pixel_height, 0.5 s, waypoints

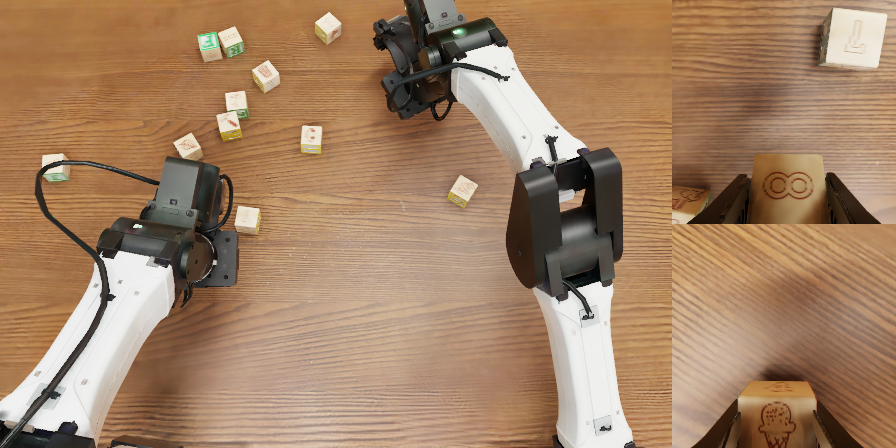R 105 861 510, -22 93 31, 83 2 55, 30. L -158 819 244, 2 96 28, 100 -1 -3, 29. Camera 892, 1 94 33, 100 -1 0

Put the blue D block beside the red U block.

R442085084508514502470 L262253079473496501471
